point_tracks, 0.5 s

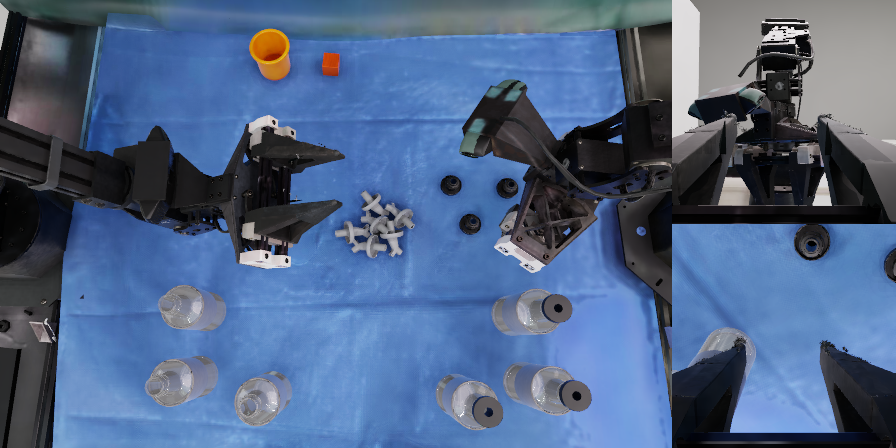R 214 -5 552, -10 28 96, 56 -78 28, 39. L -6 -42 450, 83 -12 -55, -2 97 -25, 42. Camera 680, -4 -24 -97
0: (580.3, 183.0, 0.438)
1: (507.9, 239.9, 0.544)
2: (530.8, 200.9, 0.561)
10: (239.4, 199.5, 0.516)
11: (329.0, 211.8, 0.443)
12: (330.3, 149.8, 0.458)

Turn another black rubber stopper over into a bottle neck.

0: (535.7, 160.9, 0.470)
1: (472.7, 209.7, 0.581)
2: (509.3, 185.9, 0.592)
10: (239.4, 199.4, 0.516)
11: (329.0, 212.2, 0.443)
12: (330.3, 149.1, 0.458)
